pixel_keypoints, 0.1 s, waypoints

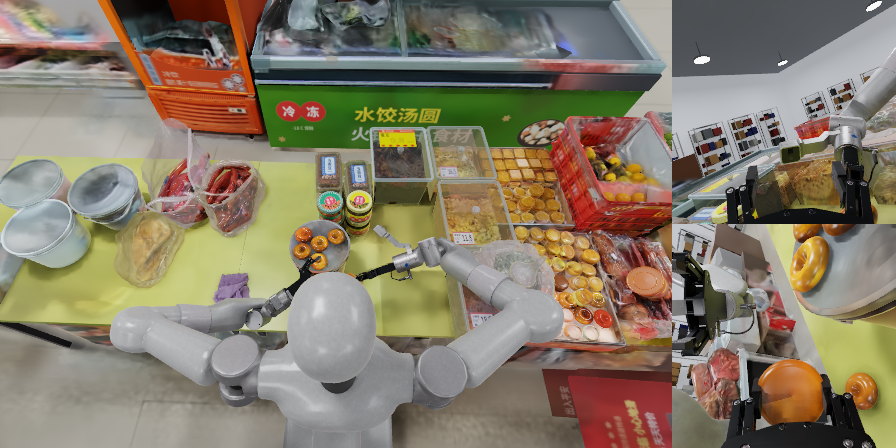R 66 180 1158, -92 35 16, 18 2 98, 52. L -36 139 1066, 79 -60 -11, 58 80 -16, 70. Camera 1284, -1 -52 -85

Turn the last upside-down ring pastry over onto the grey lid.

R553563501518581516519579482 L458603501499588497480549499
